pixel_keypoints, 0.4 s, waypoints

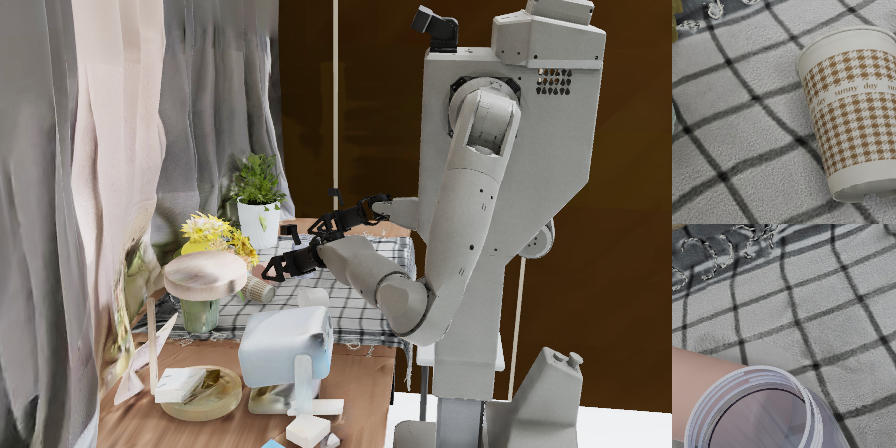R -59 18 2149, -91 32 27, 28 -3 96, 89. L -159 128 1905, -75 34 57, 57 -11 82, 89. Camera 897, 0 -94 -34

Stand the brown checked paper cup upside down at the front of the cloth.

R517490499 L471540521453556520431576524
